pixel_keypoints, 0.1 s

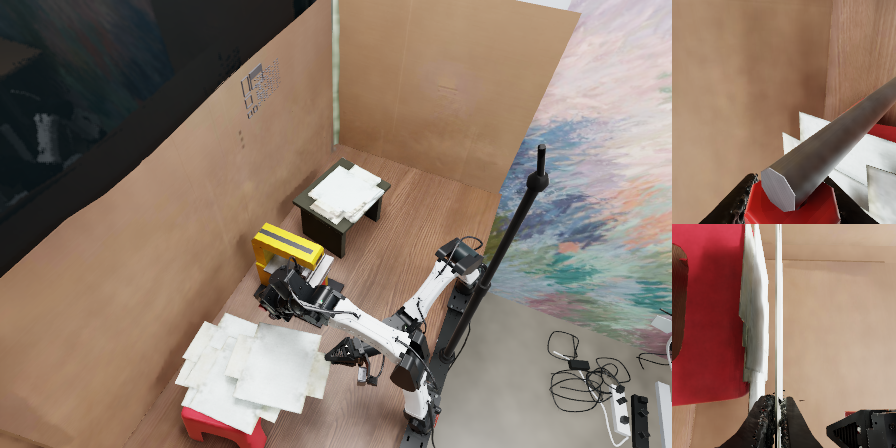R -22 365 1135, -96 23 -17, 0 -60 -80, 2. L -200 209 1142, -69 11 72, 57 69 44, 29. Camera 1367, 0 -61 -79

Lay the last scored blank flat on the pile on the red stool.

R520686490478701490478699496 L454615500433620498423606502
